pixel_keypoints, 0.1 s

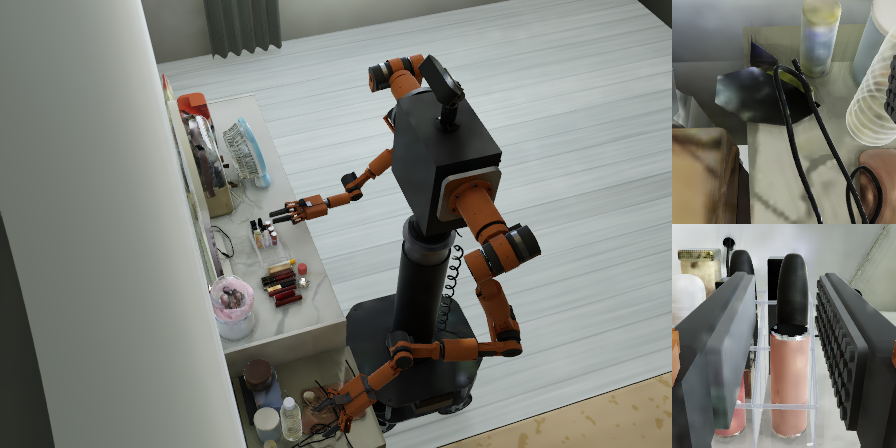R -220 -23 2356, -91 26 -31, -40 -69 60, 24. L -44 568 1858, -69 63 36, -30 -70 65, 72. Base. Camera 1839, 0 -66 -76

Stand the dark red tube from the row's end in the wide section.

R473470487445494492441484489 L514763500480775500489819500 B500500500
